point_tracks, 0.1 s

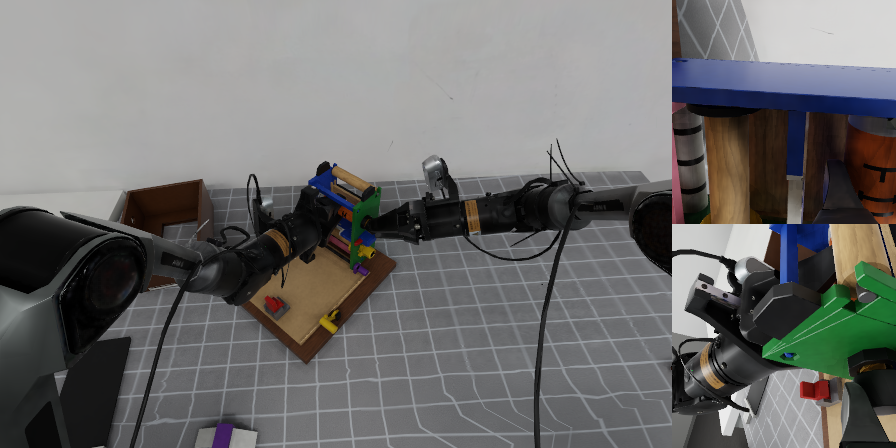R 72 6 610, -95 13 30, 33 33 89, 21. L 1 -28 642, 65 -45 61, 9 -76 -65, 28. Camera 597, -3 -66 -75
0: (456.6, 217.5, 0.574)
1: (377.0, 223.4, 0.592)
2: (382.7, 231.7, 0.628)
10: (285.0, 241.2, 0.569)
11: (337.5, 196.6, 0.627)
12: (335.1, 218.3, 0.658)

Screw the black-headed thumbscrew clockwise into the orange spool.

0: (456.2, 216.5, 0.576)
1: (378.3, 224.4, 0.603)
2: (381.0, 228.3, 0.620)
10: (284.9, 241.2, 0.569)
11: (336.8, 203.1, 0.636)
12: (335.8, 212.2, 0.649)
